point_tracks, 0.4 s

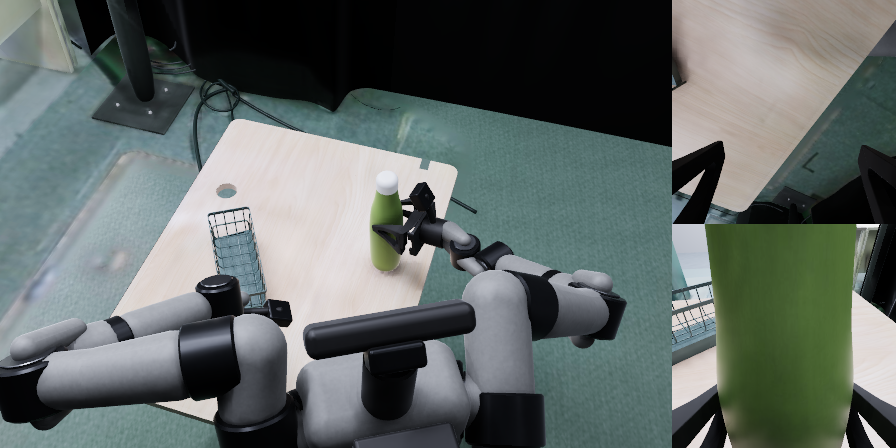R 101 -13 1501, -86 -25 45, 49 -66 56, 67. L -184 222 1288, -1 66 75, 20 74 -64, 89. Camera 1285, 0 -65 -76
0: (439.3, 232.8, 1.448)
1: (375.5, 231.8, 1.477)
2: (394.8, 203.8, 1.526)
10: (224.0, 311.6, 1.198)
11: (234.9, 377.5, 1.253)
12: (227.9, 324.5, 1.323)

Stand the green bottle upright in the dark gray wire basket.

0: (440.1, 206.6, 1.388)
1: (378.2, 199.0, 1.427)
2: (389.1, 183.6, 1.453)
